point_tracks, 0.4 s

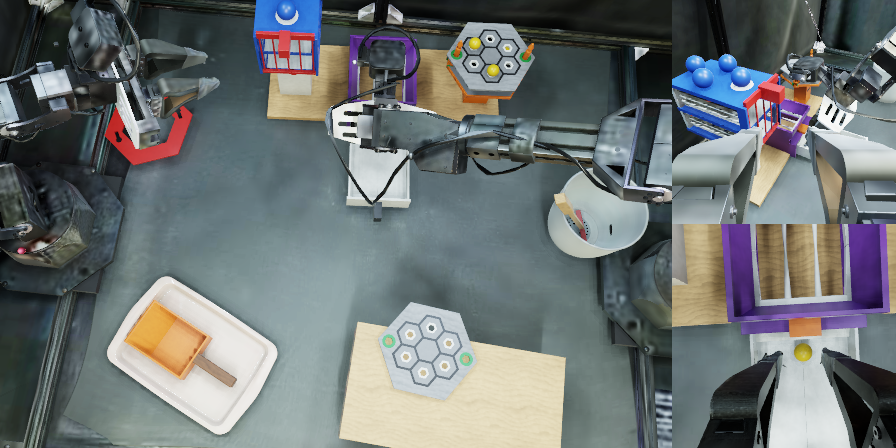R 67 -149 946, 2 -19 98, 100 7 0, 28. L -160 -186 731, 87 -30 39, 42 87 -26, 29. Camera 916, 1 -30 -96
0: (383.8, 132.0, 0.828)
1: (363.9, 127.8, 0.946)
2: (394.3, 129.9, 0.946)
10: (102.6, 91.6, 0.684)
11: (211.4, 86.8, 0.724)
12: (196.6, 53.9, 0.738)

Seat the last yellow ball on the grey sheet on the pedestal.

0: (383.6, 133.4, 0.836)
1: (365.2, 128.8, 0.954)
2: (395.0, 130.9, 0.954)
10: (102.5, 91.4, 0.684)
11: (211.4, 86.7, 0.724)
12: (196.5, 53.6, 0.737)
